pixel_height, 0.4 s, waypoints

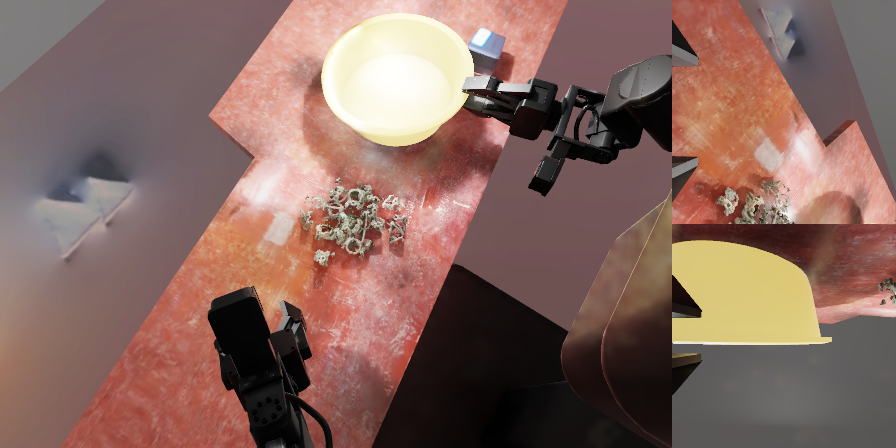R 218 625 476, -90 11 41, -12 -99 0, 28. L -100 610 107, -26 71 66, 93 0 37, 67. Camera 711, 0 93 37, 100 0 0

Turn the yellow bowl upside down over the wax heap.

R465090087499501501472 L259322101500500500501
